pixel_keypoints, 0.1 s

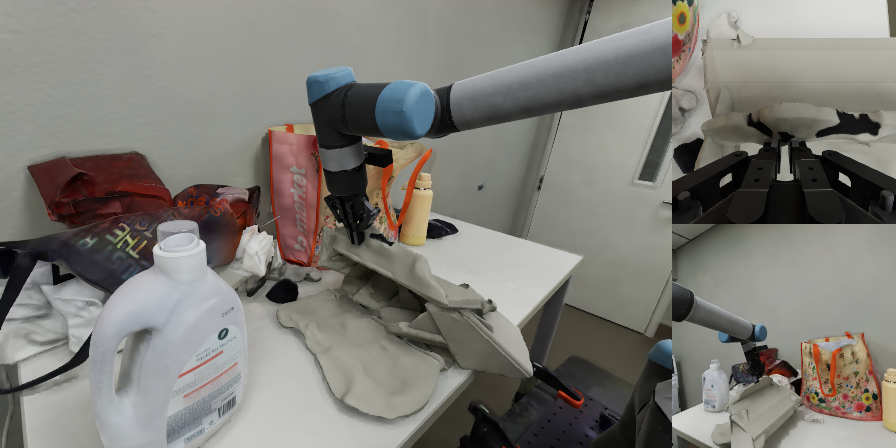R 40 22 663, 17 83 53, 68 29 -68, 7. Camera 446, 8 -94 -32

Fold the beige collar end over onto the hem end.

R497450472507525480515530487
